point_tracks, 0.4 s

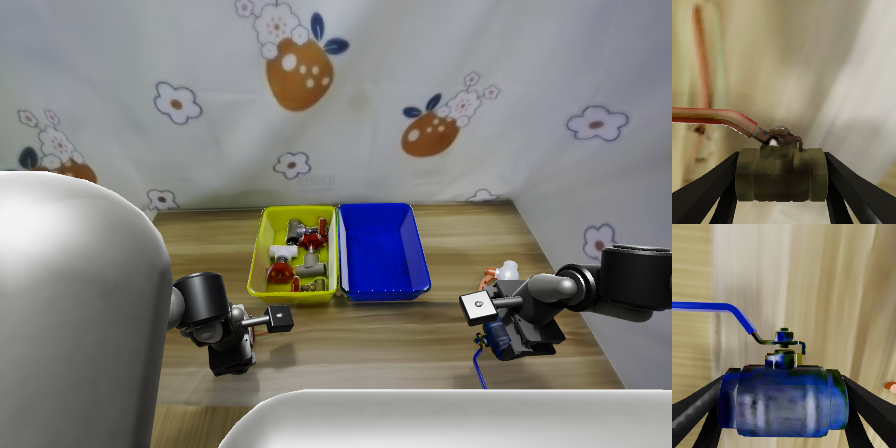R 273 189 560, -19 70 69, -11 -71 69, 69. L -180 247 619, 1 69 72, 32 68 -66, 50. Base. Camera 638, 0 -69 -72
0: (541.8, 297.1, 0.477)
1: (510.3, 362.3, 0.529)
2: (486.8, 312.5, 0.591)
10: (223.0, 326.1, 0.532)
11: (242.0, 375.1, 0.595)
12: (237.0, 339.5, 0.642)
base: (0.000, 0.000, 0.000)

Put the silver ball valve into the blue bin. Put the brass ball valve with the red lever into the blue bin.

0: (501.6, 241.2, 0.511)
1: (469.0, 296.0, 0.579)
2: (461.9, 273.6, 0.612)
10: (223.0, 326.1, 0.532)
11: (240.4, 364.3, 0.609)
12: (238.3, 349.2, 0.628)
